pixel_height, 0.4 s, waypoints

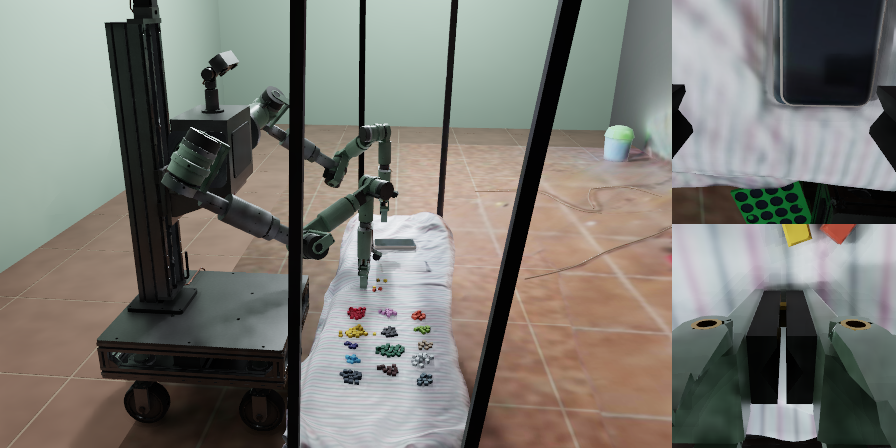R 90 846 1764, -1 100 -1, -16 -1 -99, 2. L 179 761 2146, 1 100 0, -2 0 -100, 75. Camera 859, 0 34 94, 100 0 0

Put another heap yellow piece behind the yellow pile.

R365276036501500499498 L383218099500500500501
